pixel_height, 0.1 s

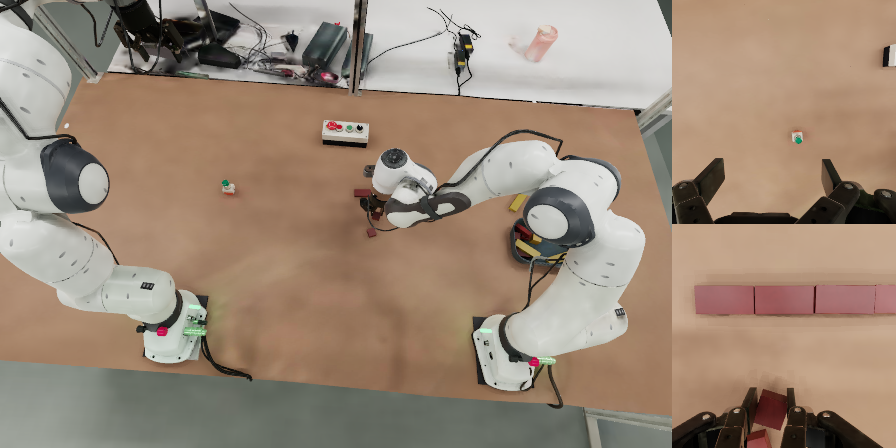R 165 1140 528, 0 100 1, 100 0 3, 31. L -445 695 761, 8 100 -1, 99 -8 -11, 88. Camera 1178, 1 92 39, 100 -2 0

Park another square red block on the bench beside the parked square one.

R374214018498502500469
